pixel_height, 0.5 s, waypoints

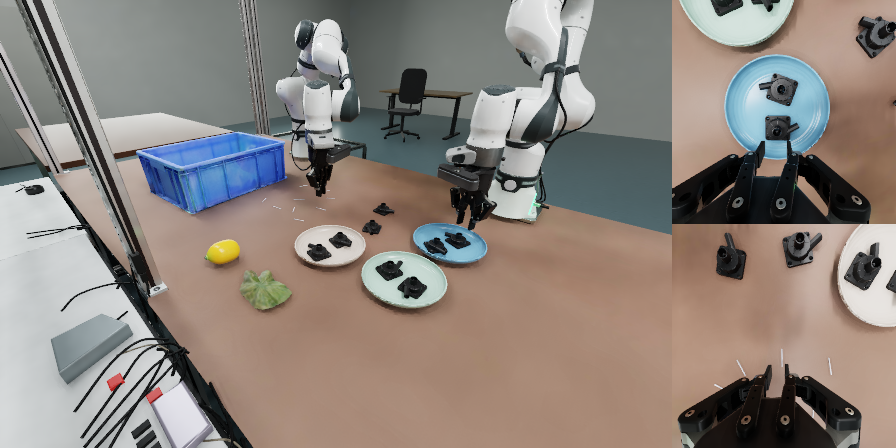R -56 411 963, 0 100 0, -50 0 -86, 25. L 374 412 732, 0 100 0, -44 0 90, 38. Camera 479, 0 49 87, 100 0 0

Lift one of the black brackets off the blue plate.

R319203024500502500499 L460233039500500500500
